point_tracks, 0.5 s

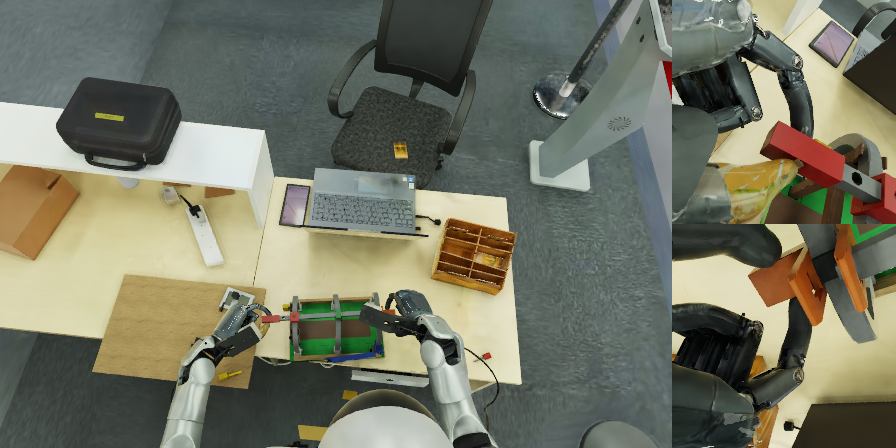R 140 241 1200, -40 40 82, -5 -91 42, 21, tips 28 113 124, 18 141 135, 2 107 74, -19 110 78, -39 109 74. L -172 248 1169, 86 16 49, 7 90 -43, 15, tips 56 -117 111, 56 -140 128, 28 -105 68, 7 -114 72, -12 -119 68. Camera 1320, 1 -46 -89
0: (412.6, 302.9, 1.101)
1: (389.2, 322.2, 1.191)
2: (387.7, 307.1, 1.208)
3: (0.028, 0.113, 0.124)
4: (0.018, 0.141, 0.135)
5: (0.002, 0.107, 0.074)
6: (-0.019, 0.110, 0.078)
7: (-0.039, 0.109, 0.074)
10: (224.5, 316.5, 1.110)
11: (269.8, 326.2, 1.161)
12: (269.7, 312.8, 1.176)
13: (0.056, -0.117, 0.111)
14: (0.056, -0.140, 0.128)
15: (0.028, -0.105, 0.068)
16: (0.007, -0.114, 0.072)
17: (-0.012, -0.119, 0.068)

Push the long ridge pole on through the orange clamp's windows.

0: (412.7, 302.7, 1.100)
1: (389.5, 324.3, 1.188)
2: (387.5, 304.7, 1.210)
3: (0.027, 0.110, 0.126)
4: (0.018, 0.143, 0.135)
10: (224.8, 316.5, 1.110)
11: (270.1, 323.3, 1.164)
12: (270.0, 315.7, 1.173)
14: (0.056, -0.139, 0.128)
